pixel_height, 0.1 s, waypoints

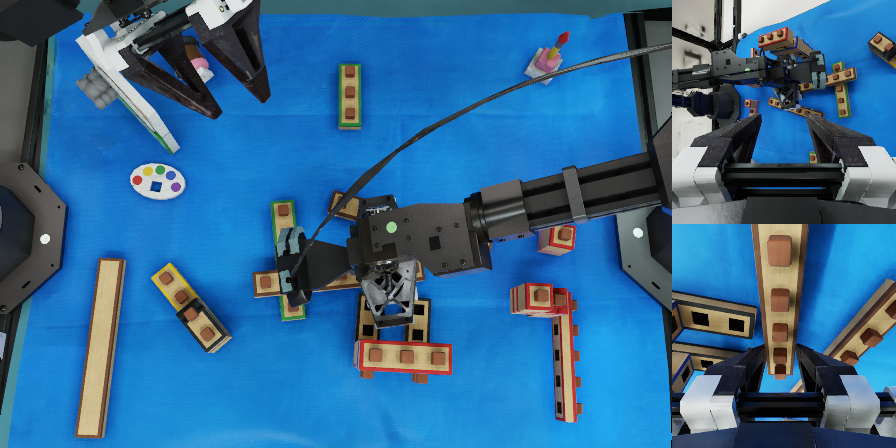R 79 749 116, 14 99 1, -13 0 99, 31. L -84 445 215, 46 65 -60, -82 57 -1, 51. Camera 770, 1 97 23, 100 -1 0

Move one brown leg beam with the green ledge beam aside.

R392263078500499501469 L229096324500500501501
